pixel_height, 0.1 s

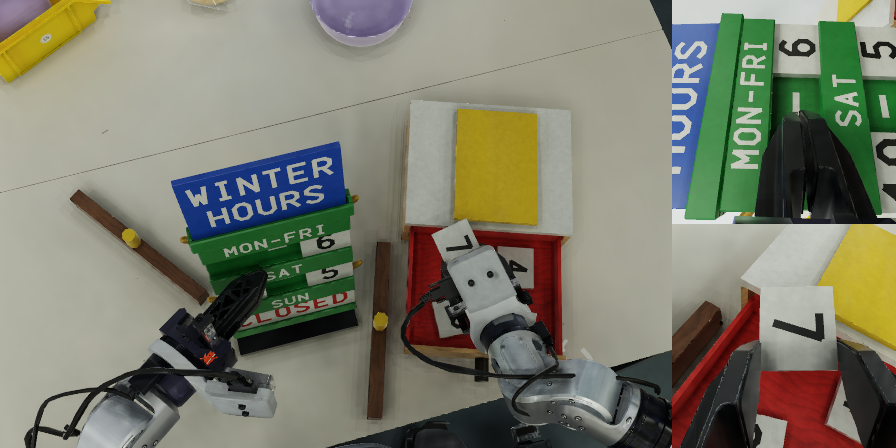R 140 847 237, -23 52 82, 91 -19 38, 41. L -74 726 184, 62 13 77, 5 98 -21, 0. Camera 939, 0 95 31, 100 0 0

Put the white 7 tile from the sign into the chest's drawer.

R463267083483513507459 L256281213500500500500
